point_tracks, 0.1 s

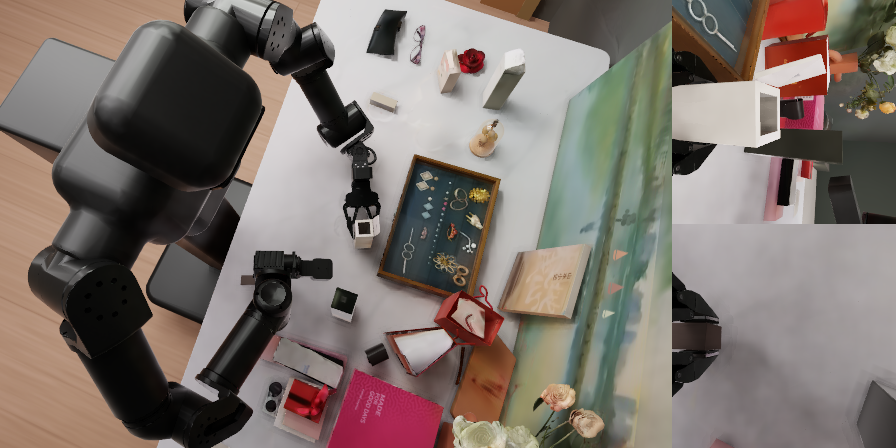R -158 145 1151, -15 28 95, 1 96 -28, 25. L 71 29 1173, 5 100 -3, -100 5 1, 43. Camera 1198, 0 -26 -96
0: (275.9, 271.9, 1.037)
1: (275.0, 271.4, 1.157)
2: (274.5, 288.8, 1.145)
10: (360.8, 189.6, 1.177)
11: (351.2, 235.6, 1.174)
12: (375.1, 234.5, 1.173)

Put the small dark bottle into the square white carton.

0: (276.6, 271.6, 1.029)
1: (276.1, 272.2, 1.148)
2: (275.6, 287.1, 1.138)
10: (360.8, 189.6, 1.177)
11: (359.3, 235.2, 1.174)
12: (366.9, 234.8, 1.173)
